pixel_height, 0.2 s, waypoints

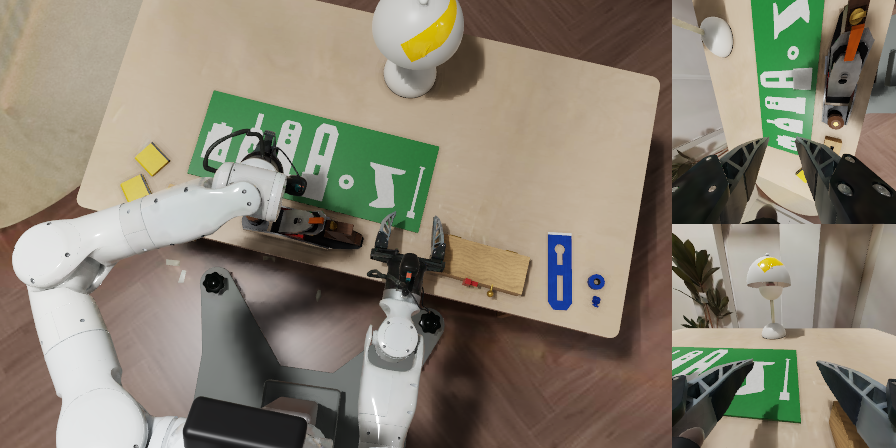R 149 1329 290, 17 13 98, 98 2 -18, 85. L -142 1207 368, -2 90 43, -24 41 -88, 32. Camera 1413, -1 98 21, 100 1 0

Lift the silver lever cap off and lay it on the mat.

L288178200471497512499
